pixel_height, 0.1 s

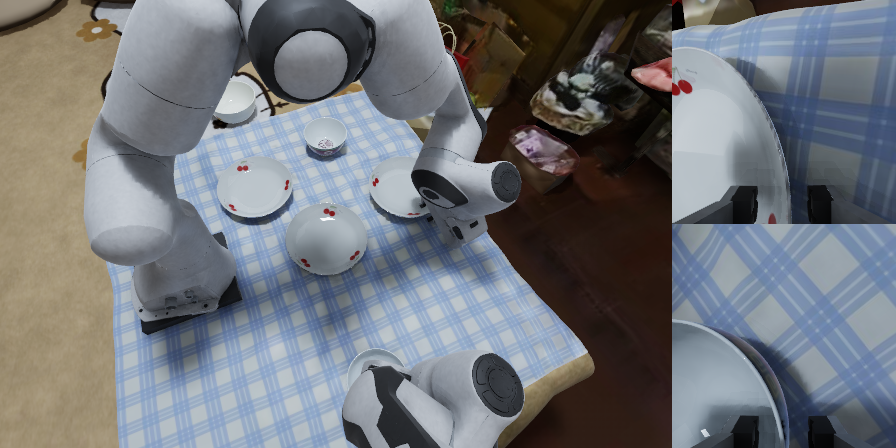R 128 732 72, -22 97 6, 93 23 -30, 27. L 224 744 473, -22 90 37, 48 43 -77, 28. Camera 774, 0 86 51, 100 0 0

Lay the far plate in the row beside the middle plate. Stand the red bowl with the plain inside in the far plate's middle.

R406392043500500500502 L428212025499500500502
